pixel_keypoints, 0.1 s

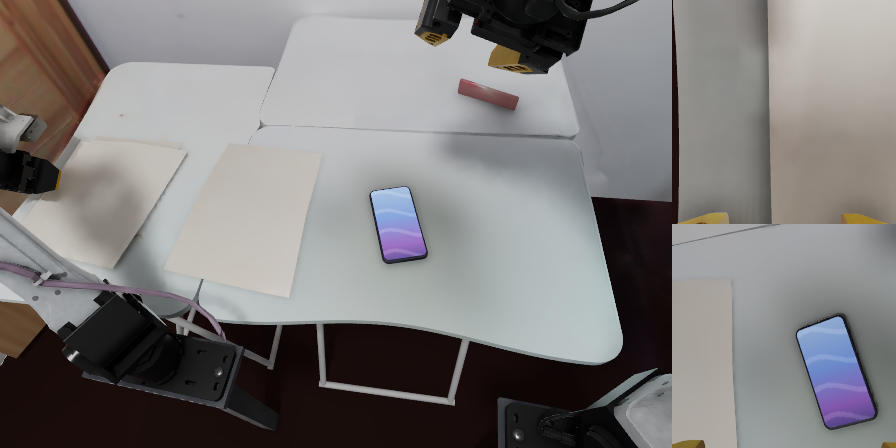R 120 -164 363, -12 2 99, 95 30 11, 52. L -529 -83 730, 18 9 98, 97 16 -20, 32. Camera 554, -8 -53 -84

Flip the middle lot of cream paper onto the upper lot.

R720115500598210501666249500 L144412502224436500199430503
